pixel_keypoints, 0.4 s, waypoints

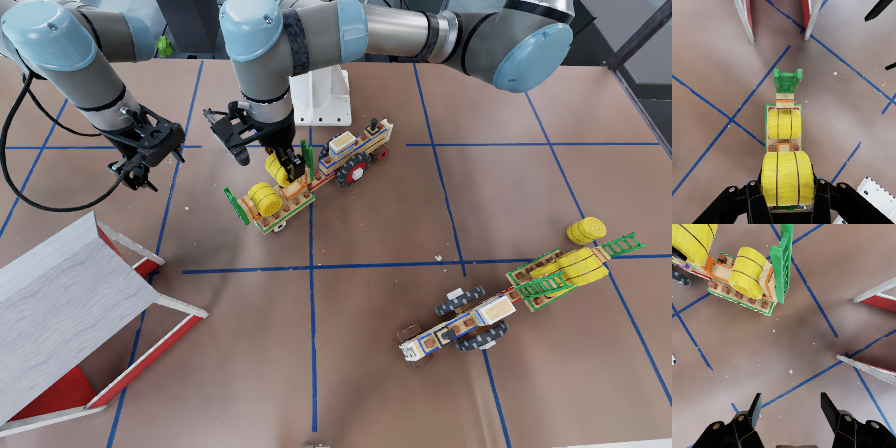R -372 -109 616, -5 42 91, -46 80 -39, 84. L -117 -122 624, -4 41 91, -65 -70 29, 61. Camera 700, 5 -42 -90

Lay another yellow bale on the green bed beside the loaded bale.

R301370500350401502315455498 L440364508439405504457436509
